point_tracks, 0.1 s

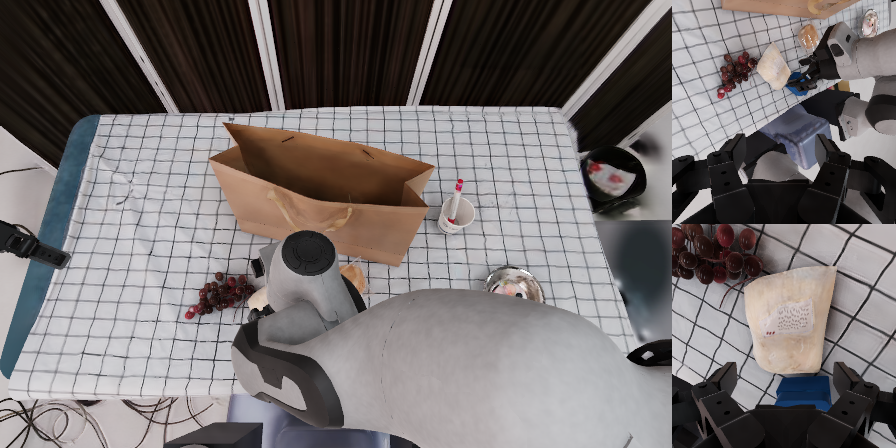R -107 186 743, -22 46 86, 88 -30 38, 85. L -375 41 471, 54 49 69, 78 3 -63, 61. Camera 842, 0 -38 -93
0: (290.4, 298.0, 0.640)
1: (259.5, 324.9, 0.723)
2: (307.1, 304.9, 0.763)
10: (-74.3, 208.0, 0.388)
11: (56.6, 258.7, 0.445)
12: (39.2, 253.3, 0.496)

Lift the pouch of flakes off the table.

0: (292.4, 302.8, 0.673)
1: (261.9, 328.1, 0.756)
2: (307.7, 309.4, 0.796)
10: (-74.3, 208.0, 0.388)
11: (56.5, 258.8, 0.445)
12: (39.1, 253.3, 0.496)
